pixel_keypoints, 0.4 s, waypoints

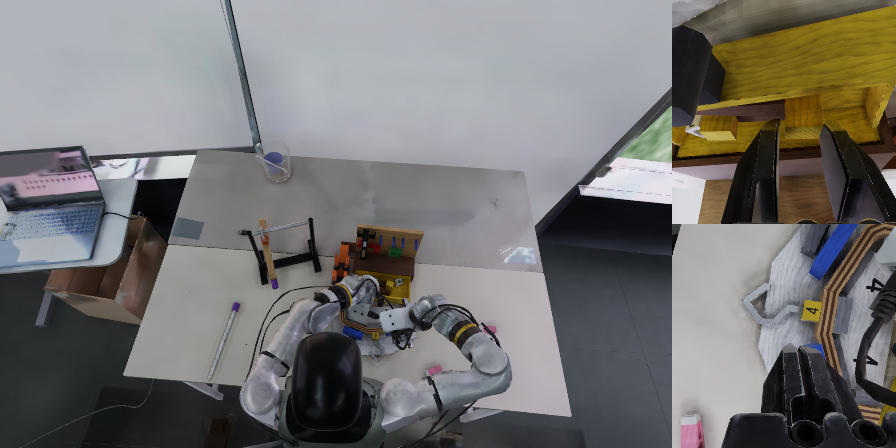R 151 281 1037, -42 54 73, -23 -84 49, 0. L 98 174 1162, 19 3 98, -93 -31 19, 20. Camera 1136, 0 -51 -86

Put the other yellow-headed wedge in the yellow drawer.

R584636500 L529598504530588502537592506
